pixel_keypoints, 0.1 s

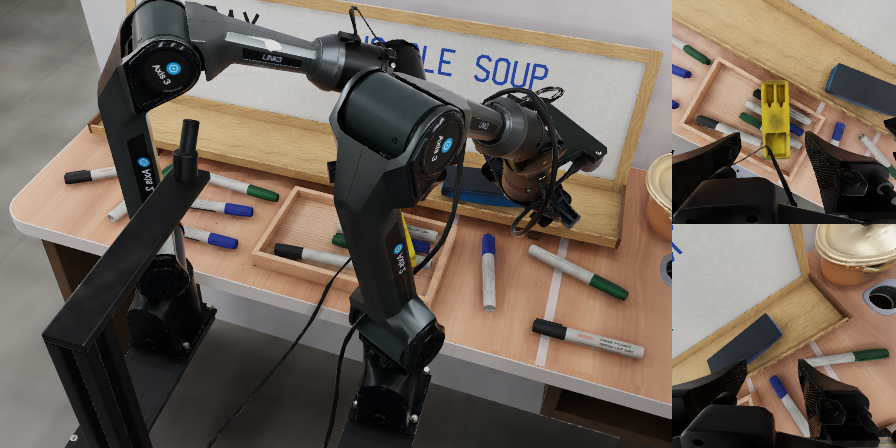R 261 -38 1023, 23 25 94, 66 67 -34, 66. L 73 -40 996, 2 53 85, 98 -16 8, 81. Camera 765, 0 -73 -68

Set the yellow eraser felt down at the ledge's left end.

R689417500667429499711488501 L565378498591452500522468498
